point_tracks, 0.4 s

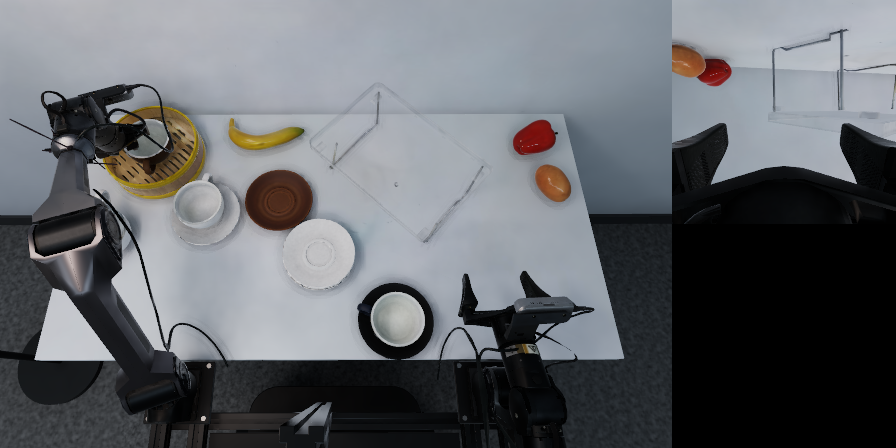R 291 103 753, -2 -76 64, -100 5 2, 100. L -467 -170 910, -15 5 99, -93 32 -15, 33. Camera 881, 0 -37 -93
0: (515.7, 342.9, 0.676)
1: (528.8, 278.7, 0.752)
2: (462.7, 281.8, 0.754)
10: (101.4, 131.9, 0.792)
11: (111.7, 150.3, 0.906)
12: (136.3, 143.3, 0.914)

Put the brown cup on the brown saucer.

0: (515.9, 342.8, 0.676)
1: (529.0, 278.7, 0.752)
2: (462.8, 281.8, 0.754)
10: (104.7, 132.0, 0.805)
11: (113.2, 149.4, 0.919)
12: (137.8, 142.4, 0.928)
